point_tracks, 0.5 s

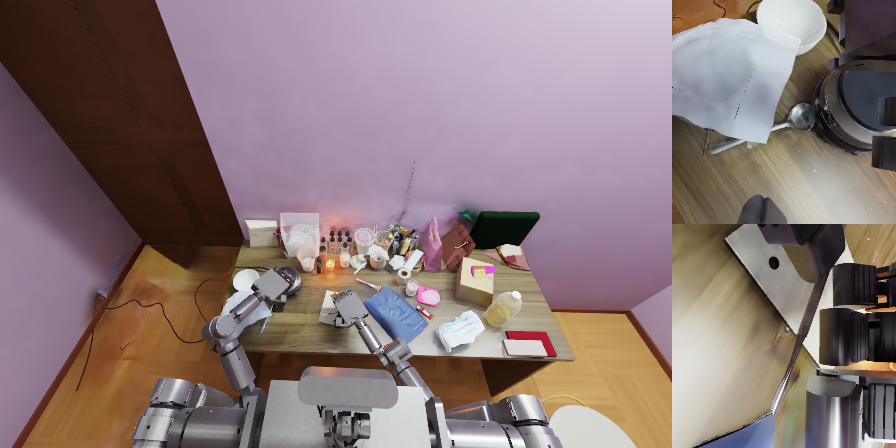R 16 371 1234, -22 49 84, -1 86 -50, 0, tips -61 -84 118, -60 -94 119, -31 -90 88, -6 -90 64. L -232 292 1138, -18 76 62, 9 -62 78, 78, tips -59 70 138, -74 156 130, -53 184 130, -11 105 32. Camera 1208, -1 -68 -74
0: (346.7, 303.1, 1.133)
1: (339.7, 307.9, 1.239)
2: (339.7, 312.7, 1.229)
3: (-0.061, -0.084, 0.118)
4: (-0.060, -0.094, 0.119)
5: (-0.031, -0.090, 0.088)
6: (-0.006, -0.090, 0.064)
10: (279.3, 278.1, 1.063)
11: (280.6, 287.7, 1.176)
12: (274.5, 308.0, 1.100)
13: (-0.059, 0.070, 0.138)
14: (-0.074, 0.156, 0.130)
15: (-0.053, 0.184, 0.130)
16: (-0.011, 0.105, 0.032)

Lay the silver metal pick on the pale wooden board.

0: (341.4, 301.0, 1.153)
1: (334.8, 306.5, 1.258)
2: (334.9, 311.1, 1.247)
3: (-0.062, -0.088, 0.114)
4: (-0.059, -0.092, 0.115)
5: (-0.032, -0.096, 0.100)
10: (279.3, 278.1, 1.063)
11: (280.6, 287.5, 1.177)
12: (274.4, 308.2, 1.099)
14: (-0.074, 0.155, 0.130)
